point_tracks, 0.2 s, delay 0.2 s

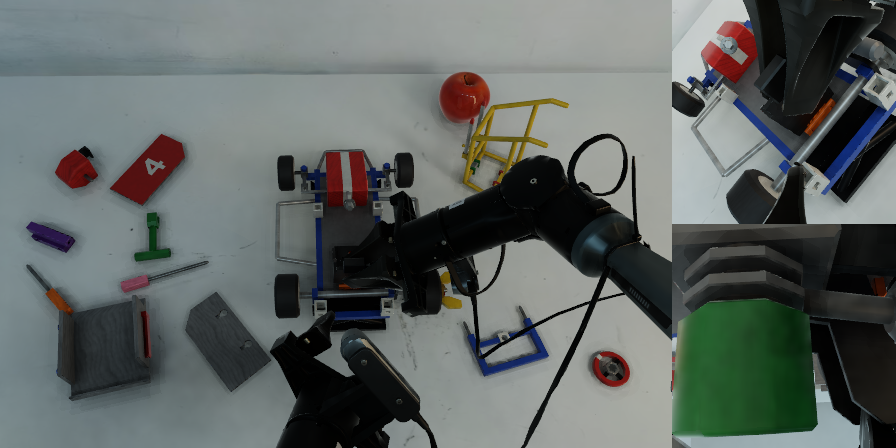R 23 55 633, -79 36 49, 3 83 -55, 19. L 13 130 571, 23 -41 88, 64 74 18, 70. Camera 684, 0 -53 -85
0: (448.4, 235.4, 0.574)
1: (354.6, 257.1, 0.644)
2: (356.5, 287.2, 0.622)
10: (318.7, 435.7, 0.465)
11: (376.1, 378.9, 0.579)
12: (320.9, 318.3, 0.563)

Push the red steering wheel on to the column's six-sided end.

0: (449.8, 232.6, 0.569)
1: (354.8, 252.9, 0.639)
2: (356.4, 282.8, 0.619)
10: (318.4, 435.4, 0.466)
11: (376.1, 378.9, 0.579)
12: (320.4, 317.8, 0.563)
